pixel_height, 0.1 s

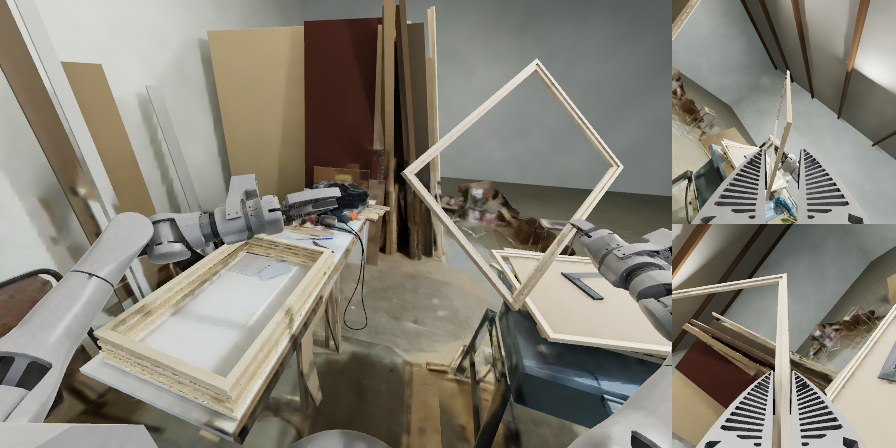R 640 326 633, 27 5 96, 60 77 -21, 20. L -7 222 557, 95 -12 30, 11 -74 -66, 44. Base. Camera 575, 0 45 89, 100 -1 0

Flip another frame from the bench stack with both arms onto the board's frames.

R586235233492508501480 L327209327500495509502 B500500500
